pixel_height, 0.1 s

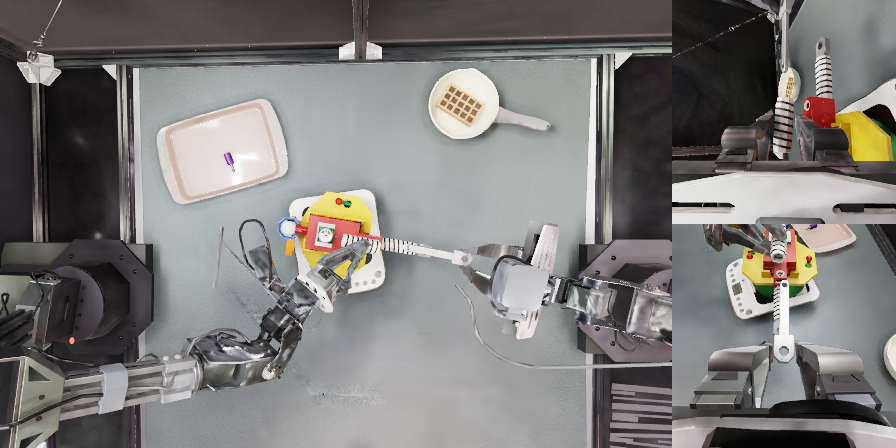R 156 621 -70, -70 69 17, 18 -5 98, 19. L -2 626 -51, 63 34 70, -6 92 -38, 19. Camera 773, -6 100 -3, 100 6 0

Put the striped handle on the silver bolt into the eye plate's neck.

R468260152500500500481 L366245146501499500481
